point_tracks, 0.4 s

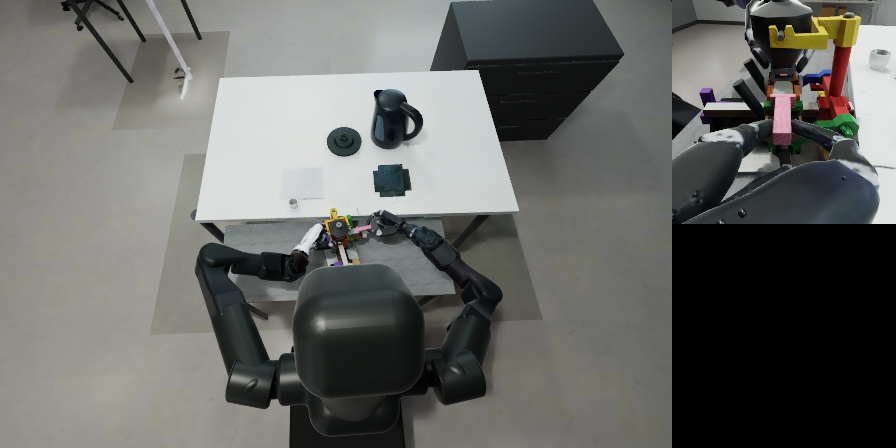R 114 12 1117, -92 35 16, -26 -88 40, 12, tips 0 103 165, -2 139 179, -10 98 117, -31 99 119, -48 100 120. L 1 44 1102, 84 17 52, -9 -89 44, 37, tips -7 110 158, -6 170 168, 8 110 110, 33 113 109, 41 114 111. Camera 1092, -2 -40 -92
0: (399.2, 215.8, 1.098)
1: (368.8, 231.2, 1.111)
2: (366.2, 223.6, 1.124)
3: (0.000, 0.103, 0.165)
4: (-0.002, 0.139, 0.179)
5: (-0.010, 0.098, 0.117)
6: (-0.031, 0.099, 0.119)
7: (-0.048, 0.100, 0.120)
10: (306.5, 230.9, 1.040)
11: (335.5, 229.1, 1.115)
12: (336.9, 243.7, 1.090)
13: (-0.007, 0.110, 0.158)
14: (-0.006, 0.170, 0.168)
15: (0.008, 0.110, 0.110)
16: (0.033, 0.113, 0.109)
17: (0.041, 0.114, 0.111)

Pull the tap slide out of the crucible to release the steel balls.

0: (399.2, 215.8, 1.098)
1: (368.3, 229.8, 1.114)
2: (366.7, 225.0, 1.122)
3: (0.000, 0.102, 0.165)
4: (-0.002, 0.140, 0.179)
10: (298.3, 228.8, 1.024)
11: (328.2, 226.4, 1.101)
12: (329.6, 242.7, 1.072)
